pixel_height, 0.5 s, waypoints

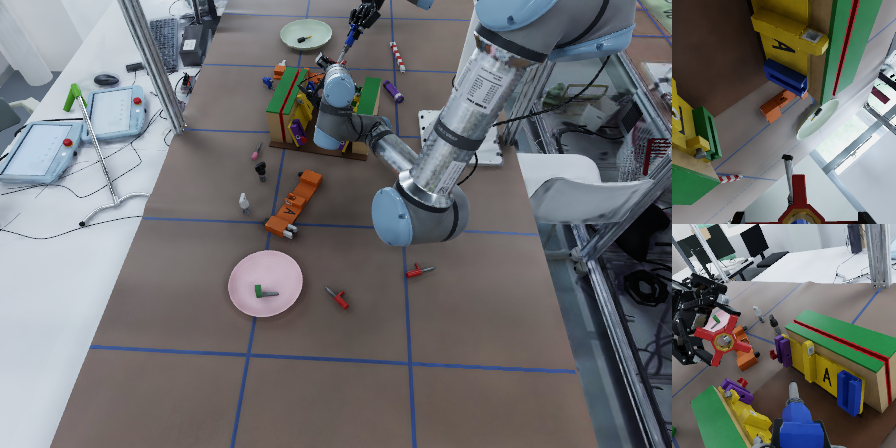R 57 770 1328, -49 55 -68, -58 38 72, 26. L 0 774 1134, -2 43 90, -76 -59 26, 83. Camera 1026, 0 82 58, 100 0 0

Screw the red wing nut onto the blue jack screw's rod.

R357032274496481528474 L337070254500500499460
